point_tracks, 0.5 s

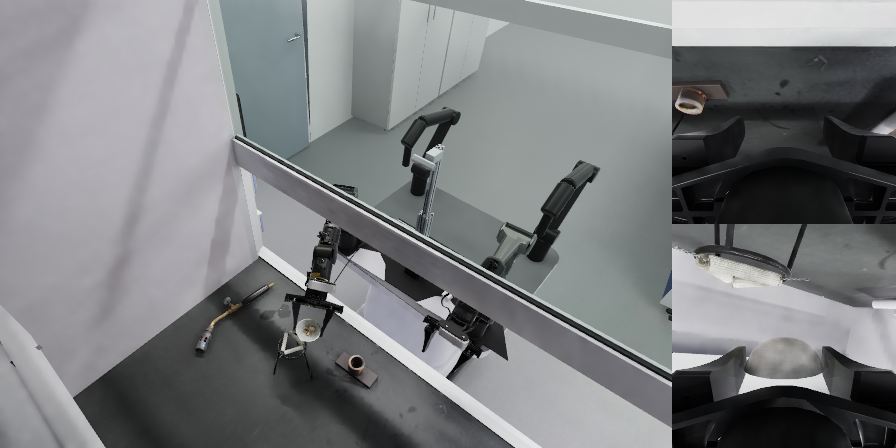R -74 283 1089, -19 87 -45, 97 22 2, 66. L 278 357 1080, -38 89 24, 75 45 -48, 83. Camera 1155, 0 -73 -69
0: (317.9, 287.1, 1.143)
1: (292.8, 325.6, 1.088)
2: (324.1, 332.5, 1.090)
10: (460.7, 320.0, 1.051)
11: (457.5, 369.5, 1.055)
12: (423.7, 346.0, 1.104)

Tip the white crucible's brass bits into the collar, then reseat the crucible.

0: (337.5, 290.6, 1.137)
1: (316.9, 332.0, 1.094)
2: (344.3, 336.5, 1.118)
10: (460.7, 319.9, 1.051)
11: (457.5, 369.5, 1.055)
12: (423.6, 345.9, 1.105)
